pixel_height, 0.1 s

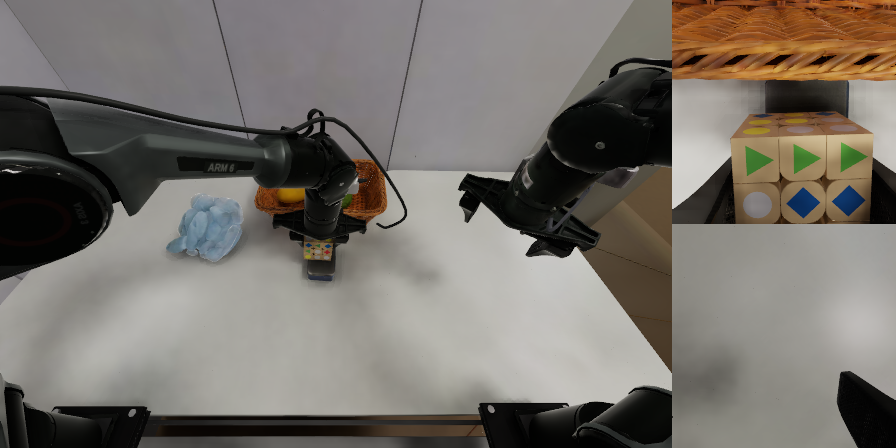R 266 305 258, 21 94 27, 76 2 -65, 91. L -26 418 319, -9 97 21, 100 9 1, 55. Camera 483, 2 75 66, 100 -2 0

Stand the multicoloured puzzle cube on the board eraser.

R505232177499500499501 L320243060500501499459
